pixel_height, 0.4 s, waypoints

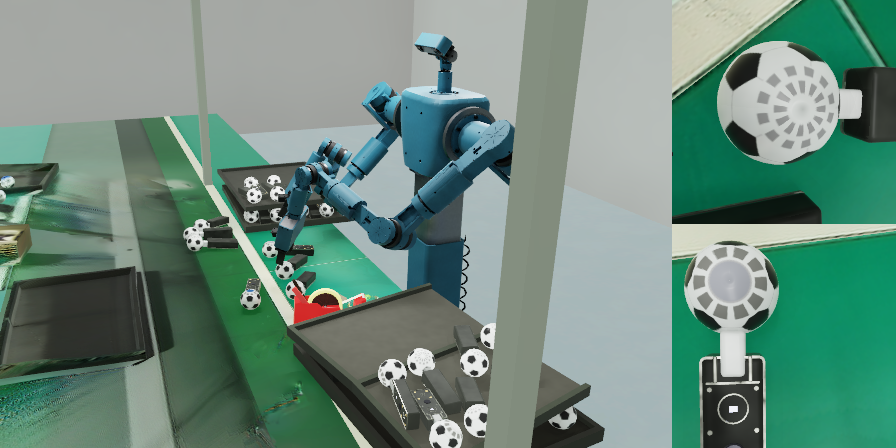R -182 734 2063, -49 87 3, -17 -13 98, 72. L -161 775 1850, -23 93 28, 30 -21 93, 72. Camera 866, 0 34 94, 100 0 0

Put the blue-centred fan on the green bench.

R283219132 L271251122479561508501
